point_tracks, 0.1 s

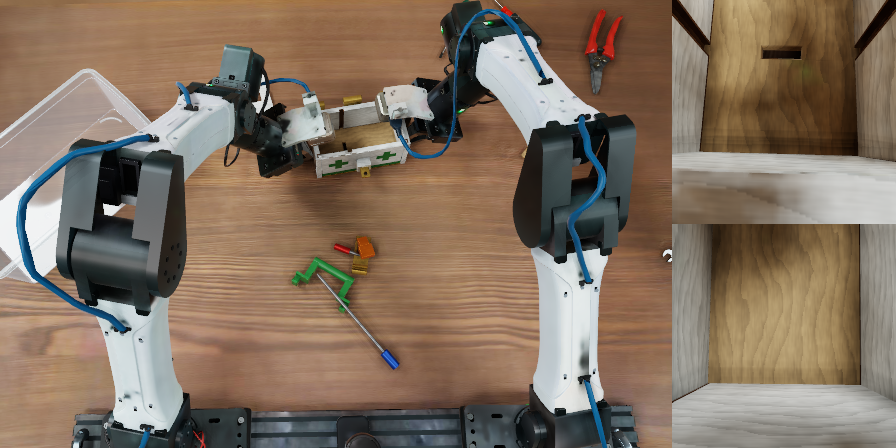R 121 -150 854, -46 34 82, -19 -94 29, 16. L -51 -116 848, 55 14 82, 20 93 -29, 0. Camera 786, 0 -31 -95
0: (453.7, 95.8, 0.755)
1: (410.1, 144.7, 0.849)
2: (405.2, 125.5, 0.859)
10: (256.4, 133.9, 0.749)
11: (306.4, 159.7, 0.845)
12: (304.2, 149.0, 0.851)

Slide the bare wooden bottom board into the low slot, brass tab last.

0: (452.3, 106.5, 0.747)
1: (409.7, 154.5, 0.842)
2: (405.3, 137.8, 0.851)
10: (257.3, 144.0, 0.740)
11: (307.9, 169.4, 0.835)
12: (305.7, 158.5, 0.841)
